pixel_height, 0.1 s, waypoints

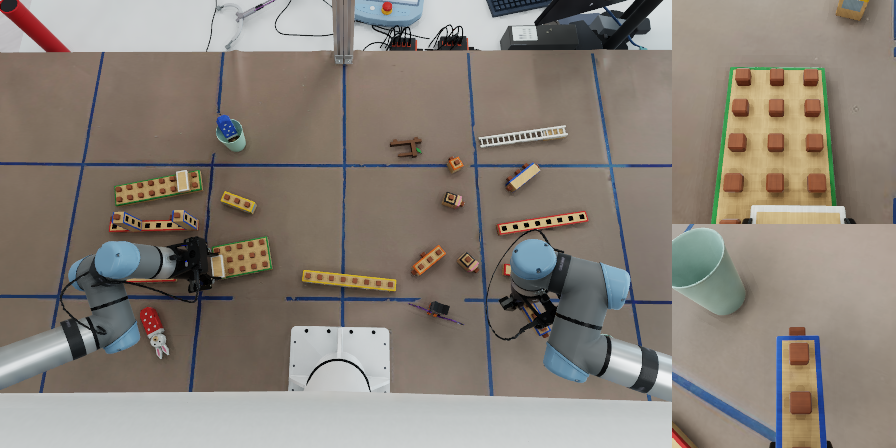R 462 1028 45, 32 92 -24, -88 19 -44, 32. L -352 1063 143, 40 92 6, 18 -1 -98, 63. Camera 1103, -2 97 24, 100 2 0

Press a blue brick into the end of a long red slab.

R547279102525534472468 L216267039500500500513
